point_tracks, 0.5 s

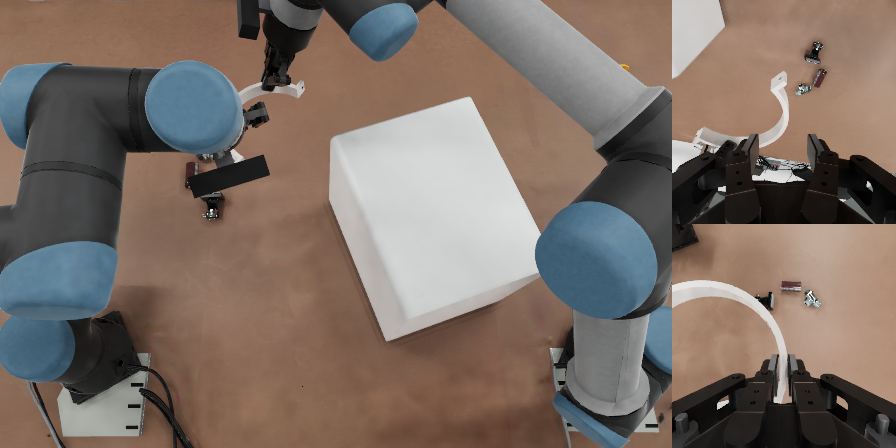R -114 -249 802, -36 37 86, -11 -93 36, 8. L -166 -136 677, -16 -13 98, -94 31 -12, 45. Camera 1029, 0 -36 -93
0: (288.2, 27.8, 0.699)
1: (269.9, 85.8, 0.797)
2: (268.8, 72.2, 0.807)
10: (213.3, 123.2, 0.560)
11: (199.3, 136.4, 0.673)
12: (242.7, 123.7, 0.681)

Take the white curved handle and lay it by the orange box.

0: (297.1, 22.3, 0.700)
1: (278.1, 78.9, 0.800)
2: (277.2, 69.4, 0.807)
10: (209.9, 122.5, 0.539)
11: (196.0, 136.3, 0.652)
12: (240.8, 123.2, 0.660)
